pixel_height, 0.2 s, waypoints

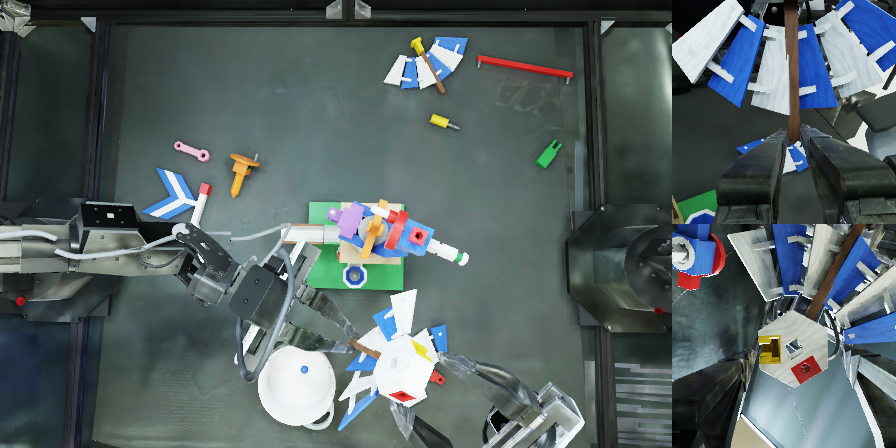R 73 392 -115, -75 12 65, -60 31 -74, 60. L 5 491 -91, 86 18 -49, -46 -17 -87, 8. Camera 694, -2 100 9, 100 2 0

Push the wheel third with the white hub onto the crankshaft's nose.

R419382306499500499501 L348340203500500500492
